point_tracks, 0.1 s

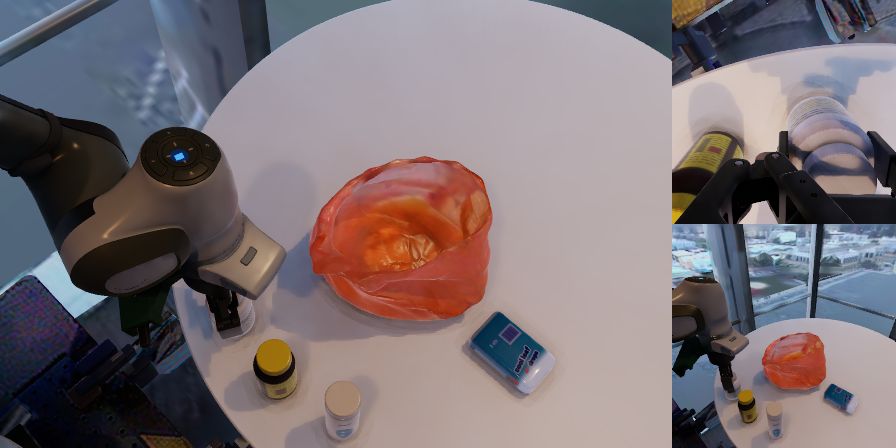R -142 103 1004, 0 47 88, -28 -85 46, 59. Camera 995, 0 -49 -87
0: (212.7, 264.0, 0.898)
1: (232.2, 332.2, 0.986)
2: (219.2, 277.2, 1.022)

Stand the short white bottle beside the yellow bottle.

0: (213.5, 265.6, 0.909)
1: (229.2, 319.4, 1.005)
2: (223.1, 292.5, 1.023)
